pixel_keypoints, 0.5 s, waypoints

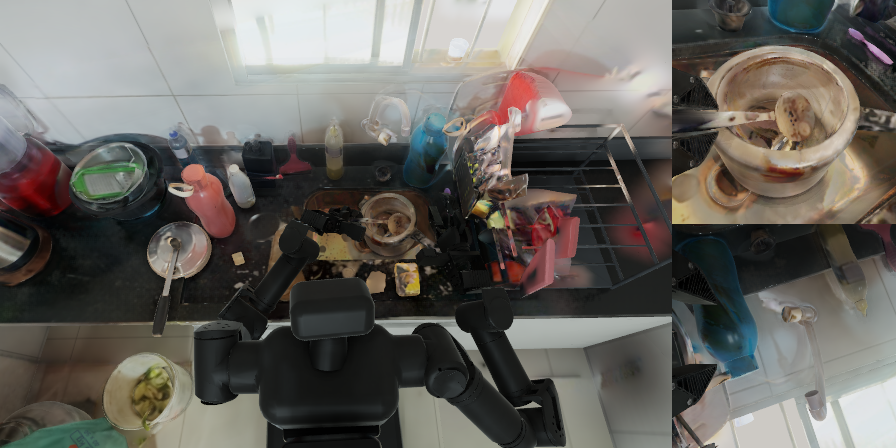R 292 -67 1068, -18 -82 54, 32 -57 -76, 56. L 77 -14 1318, 55 -3 84, -26 94 20, 21. Camera 1185, 0 -46 -89

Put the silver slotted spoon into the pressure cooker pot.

R617518500594478503610451497 L503496500519507502524481499
